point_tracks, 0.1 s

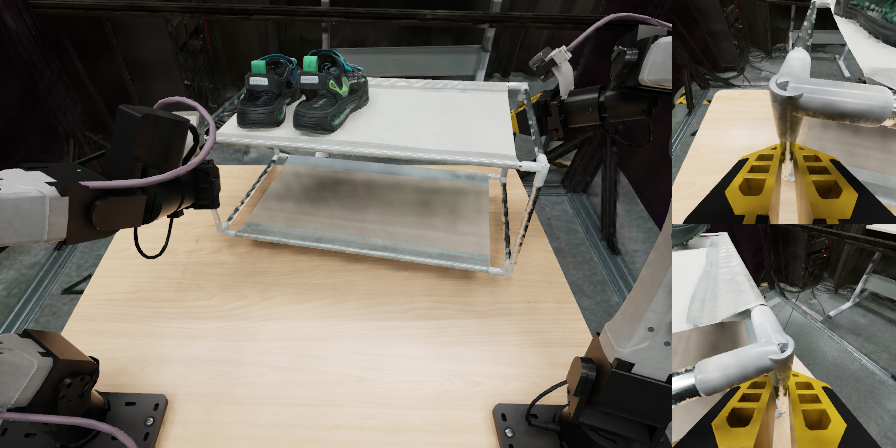R 313 -187 705, -70 -3 71, 61 -55 57, 7. L -207 -72 629, 7 -25 97, 100 -1 -7, 8. Camera 548, -2 -69 -72
0: (593.3, 105.5, 0.619)
1: (511.4, 120.7, 0.697)
2: (516.8, 114.5, 0.712)
10: (167.4, 190.5, 0.513)
11: (212.2, 177.7, 0.628)
12: (195.0, 178.0, 0.630)

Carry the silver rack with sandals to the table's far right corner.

0: (598.2, 98.3, 0.637)
1: (515.9, 108.6, 0.701)
2: (518.4, 103.5, 0.713)
10: (188.9, 203.5, 0.487)
11: (214.2, 181.1, 0.600)
12: (200.6, 182.3, 0.599)
